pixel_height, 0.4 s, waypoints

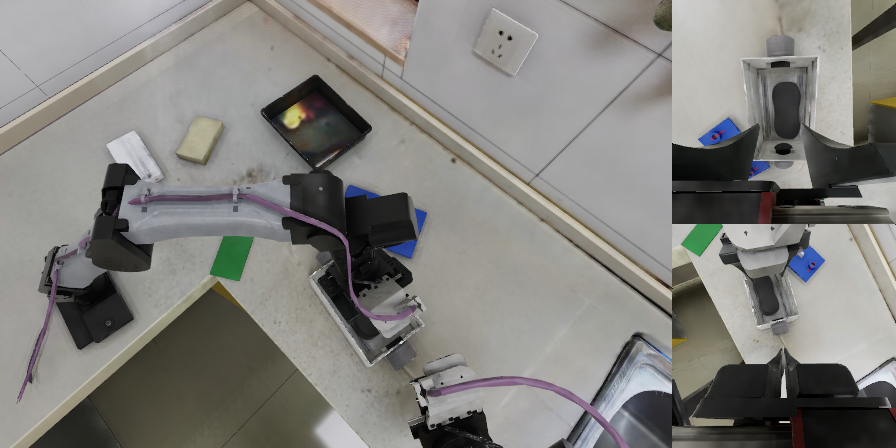R 127 542 -23, -17 64 75, 94 -12 31, 2. L 49 619 131, 33 83 -44, -83 4 -55, 66. Camera 725, 0 92 38, 100 0 0

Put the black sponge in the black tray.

R429392183500500500498 L362301063503497507499
